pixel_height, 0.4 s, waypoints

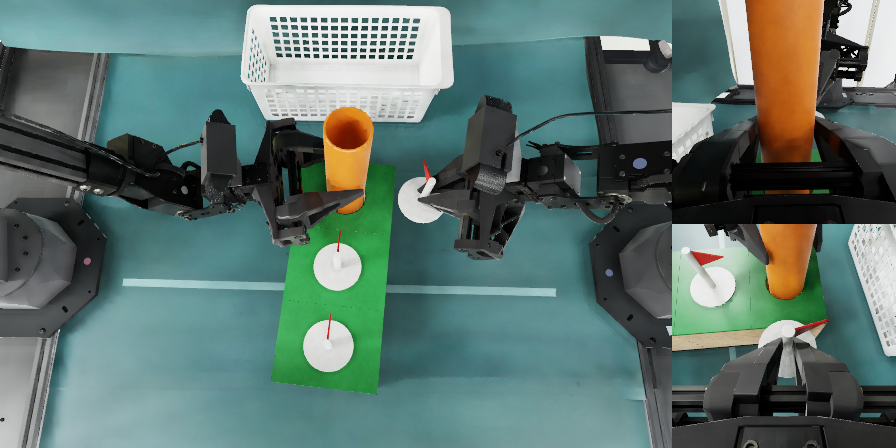R 107 540 198, -72 68 15, 19 -1 98, 8. L 13 515 219, 99 -10 10, 10 -1 -99, 46. Camera 690, -1 96 29, 100 1 0

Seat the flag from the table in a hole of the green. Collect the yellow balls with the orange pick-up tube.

R427195150500500500492 L354145247501500497454
